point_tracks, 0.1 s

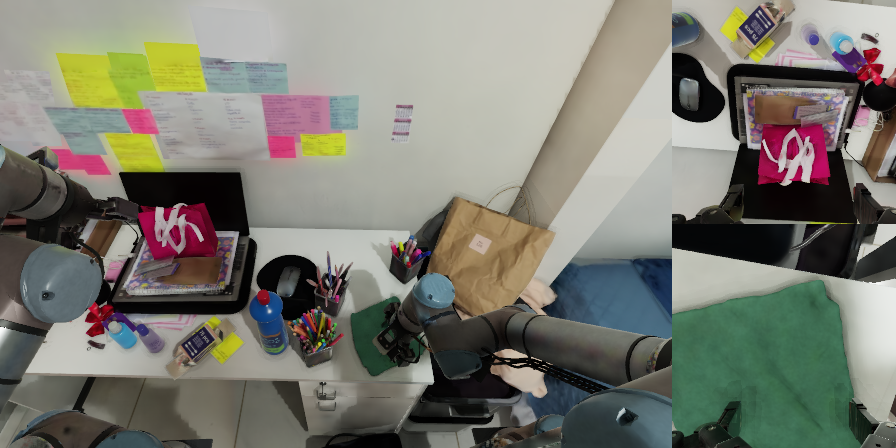R 143 319 947, -19 61 77, 16 79 -59, 87. L -436 -9 681, -5 20 98, -100 5 -6, 88. Camera 947, 2 -66 -75
0: (404.7, 325.9, 0.854)
1: (384.6, 323.9, 0.978)
2: (394.6, 363.5, 0.915)
10: (66.6, 203.7, 0.564)
11: (81.1, 220.9, 0.678)
12: (138.7, 218.2, 0.685)

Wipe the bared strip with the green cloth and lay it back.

0: (404.9, 326.9, 0.852)
1: (384.8, 324.7, 0.976)
2: (395.4, 364.6, 0.914)
